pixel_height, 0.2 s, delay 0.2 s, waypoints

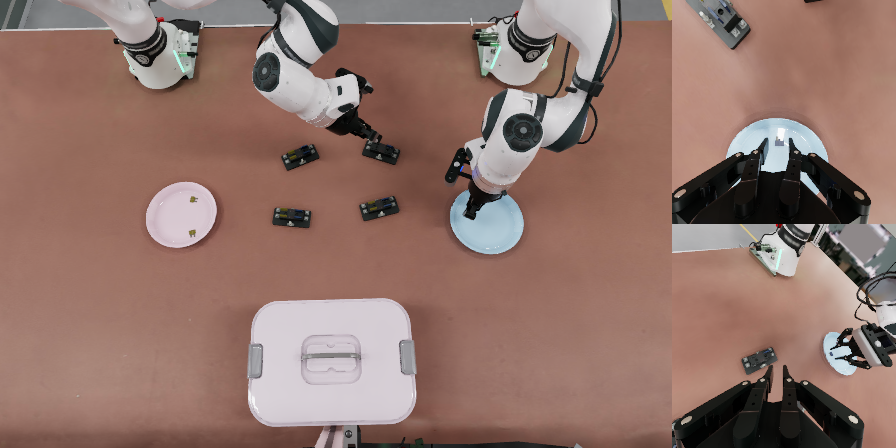R 71 887 554, 60 79 12, 62 -37 -69, 18. L 319 995 408, 1 100 0, 47 0 88, 35. Camera 1034, -2 94 35, 100 2 0

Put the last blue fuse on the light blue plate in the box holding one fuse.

R374136147500499500499 L470210024501499501499
